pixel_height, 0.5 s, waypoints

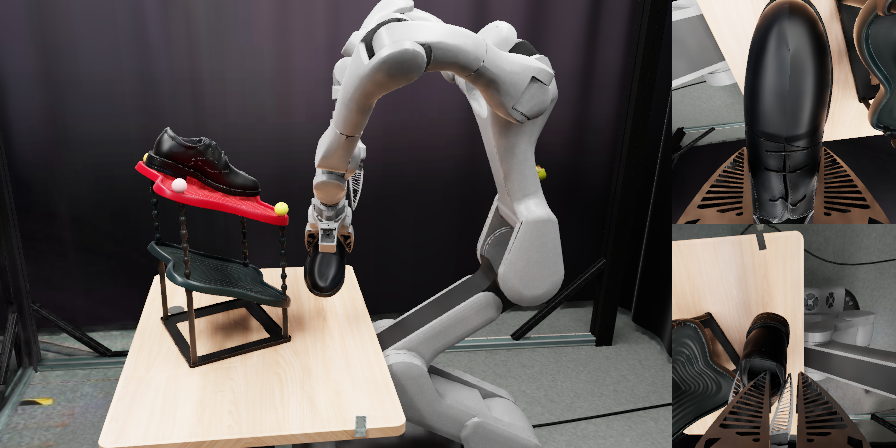R 22 530 1602, -2 97 -26, 100 3 6, 36. L -17 620 1535, -2 75 66, -100 -5 3, 92. Camera 816, 0 34 94, 100 0 0

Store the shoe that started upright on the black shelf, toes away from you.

R344228226497498498501 L329246196500500500460
